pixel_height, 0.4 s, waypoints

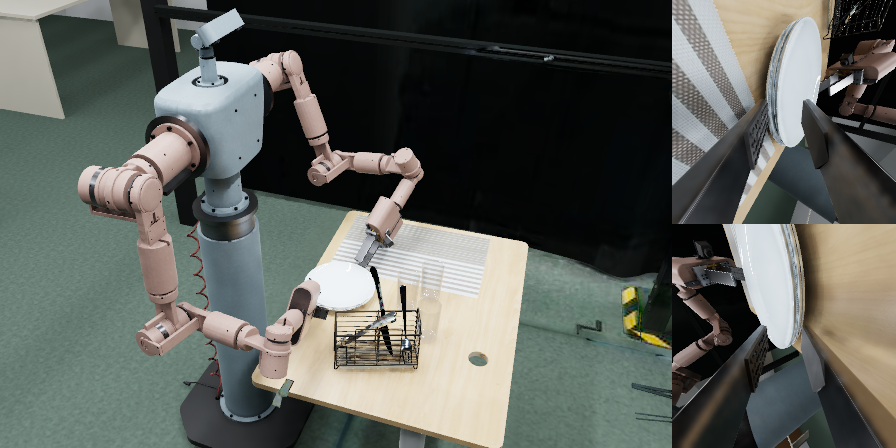R -61 1077 1215, 20 46 86, -29 87 -40, 32. L 76 1079 1388, -51 51 -70, -30 -86 -40, 31. Camera 1123, 0 56 83, 100 0 0

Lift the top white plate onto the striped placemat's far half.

R316298045500500500499 L360262044500500500499
